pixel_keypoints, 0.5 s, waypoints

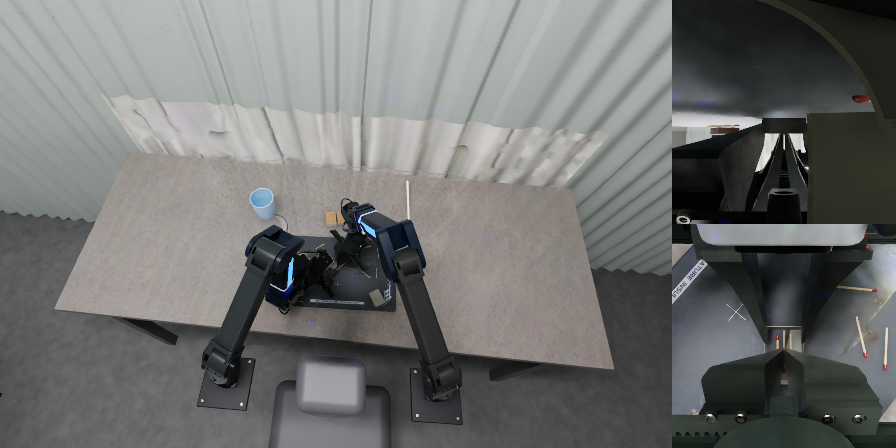R 11 132 1225, -36 66 66, -59 -70 39, 1. L -9 148 1224, 69 -19 70, -59 -71 39, 32. Camera 1161, 0 -48 -88

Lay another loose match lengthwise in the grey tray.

R518524498505560500504556497 L471583500494560498501574502
